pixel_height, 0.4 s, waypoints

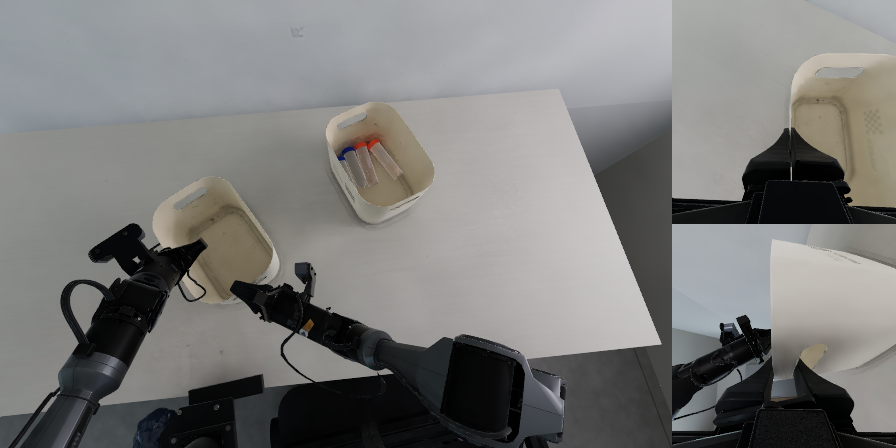R -177 598 71, -91 8 40, 7 100 -5, 26. L -319 593 127, -28 85 45, 80 -5 59, 2. Camera 733, 0 95 32, 100 0 0

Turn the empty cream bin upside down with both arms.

R243282168513492484474 L169260159512491485498
